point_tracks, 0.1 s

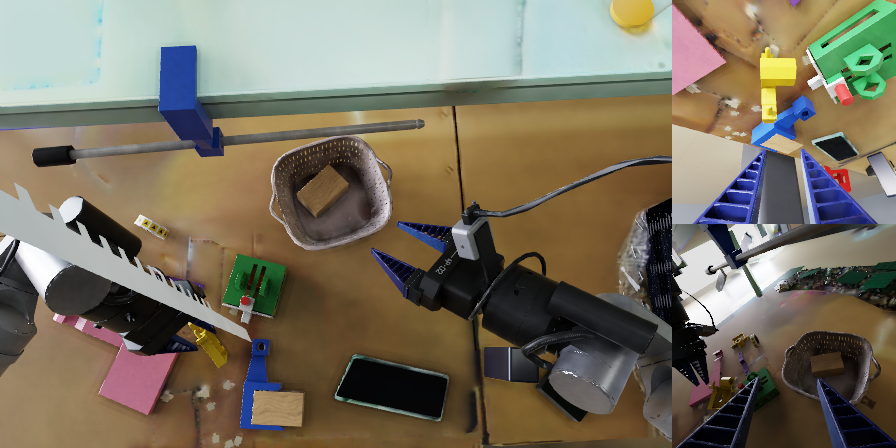R 75 20 687, -77 -44 45, 63 -59 50, 59. L -207 175 770, 32 46 83, 74 -67 8, 36. Camera 924, 0 -24 -97
0: (468.6, 282.2, 0.633)
1: (373.3, 256.7, 0.667)
2: (406.8, 221.9, 0.707)
10: (152.7, 313.5, 0.671)
11: (215.4, 325.0, 0.773)
12: (187.7, 350.1, 0.768)

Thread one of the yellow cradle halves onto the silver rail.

0: (468.6, 282.2, 0.633)
1: (373.2, 256.9, 0.667)
2: (407.0, 221.7, 0.708)
10: (156.1, 313.5, 0.688)
11: (216.1, 329.0, 0.788)
12: (188.3, 352.8, 0.782)
